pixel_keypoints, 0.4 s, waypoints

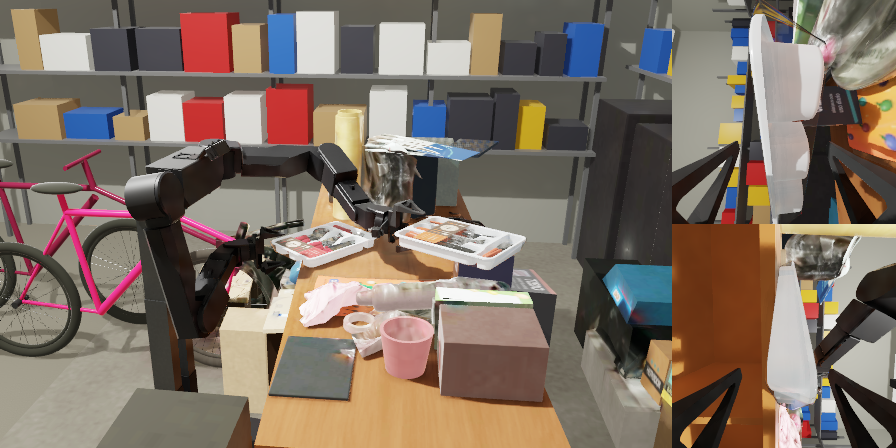R -179 81 2044, 96 -9 26, 0 -94 -34, 99. L 241 18 1773, 76 21 -61, 1 94 34, 100. Base. Camera 794, 0 -94 -34

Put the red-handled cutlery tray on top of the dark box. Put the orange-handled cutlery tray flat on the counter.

R411542500447562500447512500 L553497498586538497588484499 B500500500
